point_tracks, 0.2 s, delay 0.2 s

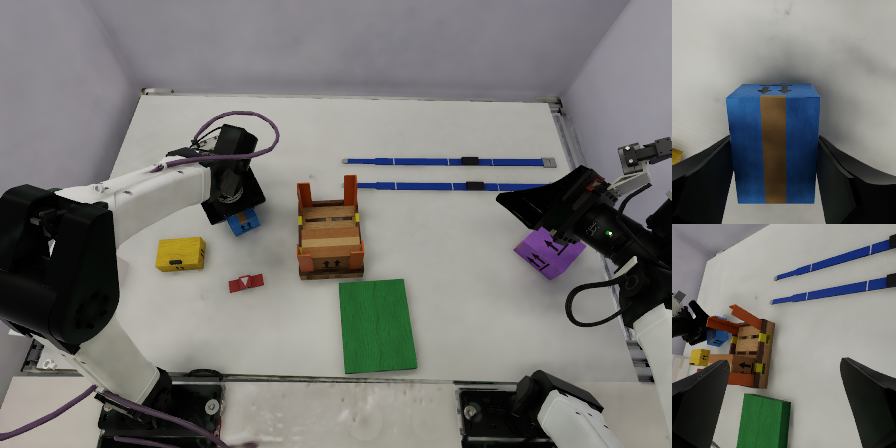R 297 -34 565, -46 -62 64, 74 14 66, 91. L -215 -35 769, -25 1 97, 88 -43 23, 59. Camera 706, -1 -45 -89
0: (590.6, 253.1, 0.488)
1: (507.0, 196.4, 0.529)
2: (534.6, 208.8, 0.602)
10: (235.3, 204.0, 0.652)
11: (254.0, 200.3, 0.778)
12: (219.7, 215.5, 0.760)

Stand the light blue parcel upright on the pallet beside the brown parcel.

0: (590.5, 253.2, 0.488)
1: (506.8, 196.4, 0.528)
2: (534.6, 208.9, 0.602)
10: (226.6, 184.7, 0.566)
11: (246.4, 187.9, 0.691)
12: (212.6, 201.3, 0.674)
